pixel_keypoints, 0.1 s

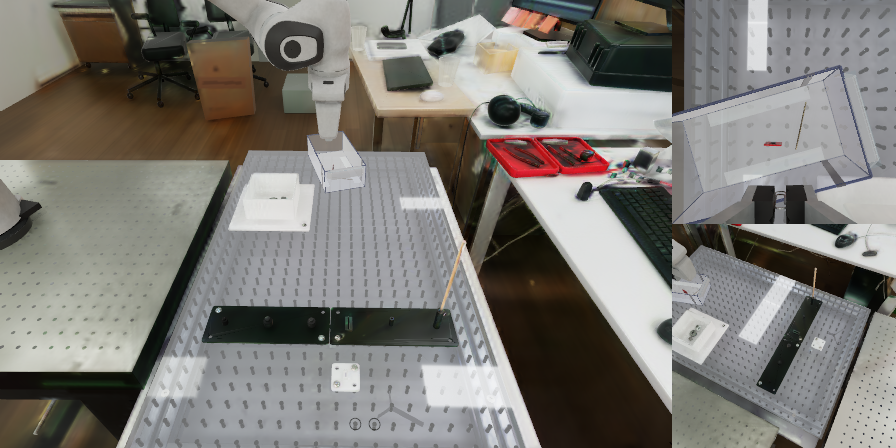R -17 -214 874, -1 75 66, 0 66 -75, 6. Camera 504, 0 -77 -63

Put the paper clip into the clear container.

R497289532497362522497367529
